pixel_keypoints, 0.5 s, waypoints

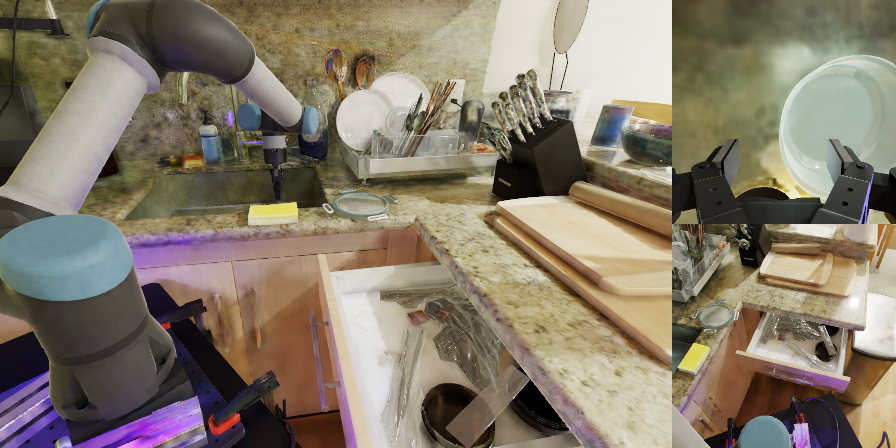R -194 -97 1124, 3 96 26, 15 26 -95, 61. Camera 513, 0 -89 -46

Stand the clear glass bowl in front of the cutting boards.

R441421510444472500444477520
